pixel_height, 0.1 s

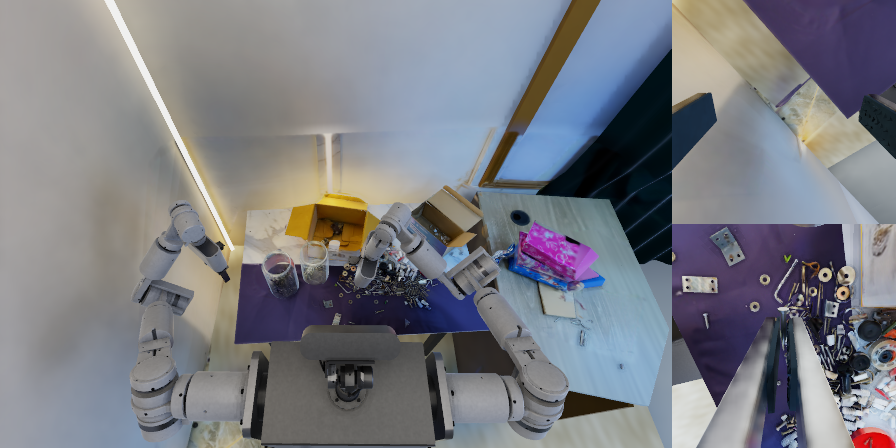R 76 1118 529, -17 98 8, 26 -3 97, 4. L -397 1068 524, 3 100 -5, 76 -5 -65, 94. Camera 1275, 0 83 55, 100 0 0

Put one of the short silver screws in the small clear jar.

R349268177502509508496 L216270206500500500500
